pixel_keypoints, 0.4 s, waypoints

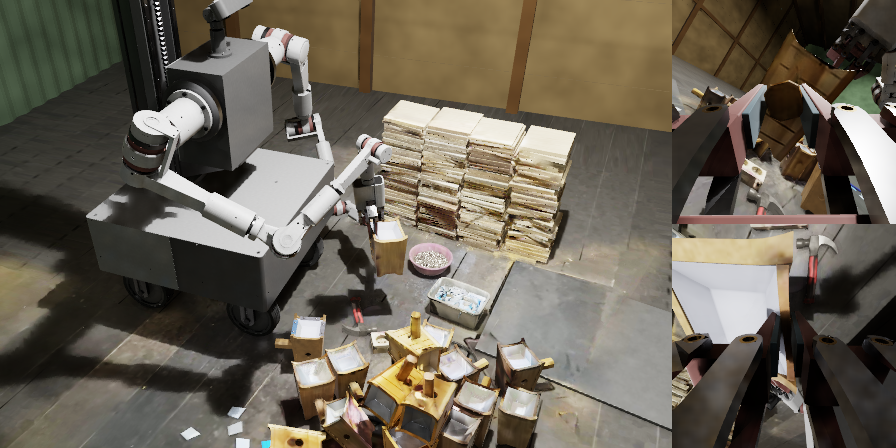R 109 25 1905, 11 75 65, -99 15 -1, 9. L 143 16 2033, 32 24 -92, -84 -38 -39, 27. Camera 1412, 0 -83 -56

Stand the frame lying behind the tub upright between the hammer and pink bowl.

R534463504539512502533513501 L530499502539507503548515501
